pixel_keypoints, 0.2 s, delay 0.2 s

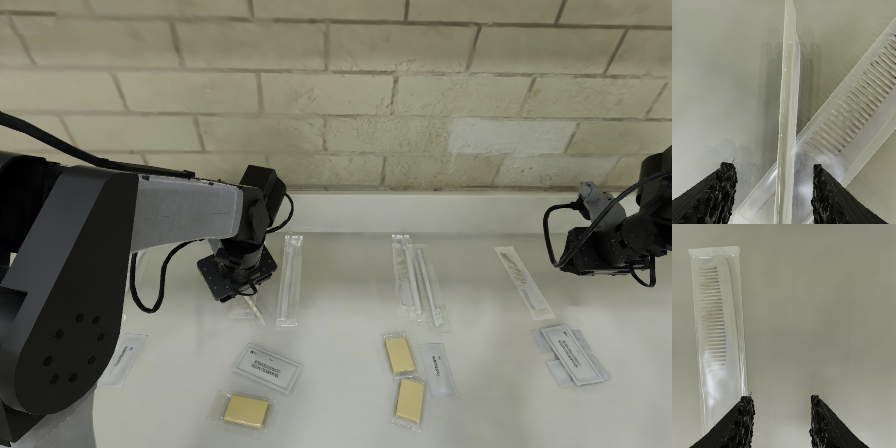R 395 67 636, -6 36 93, 100 0 6, 30. L -169 103 642, -28 47 84, 79 -38 47, 39. Camera 548, 3 -73 -69

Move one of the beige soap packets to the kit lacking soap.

R787518392702552415753554415 L405544504417572506383598503
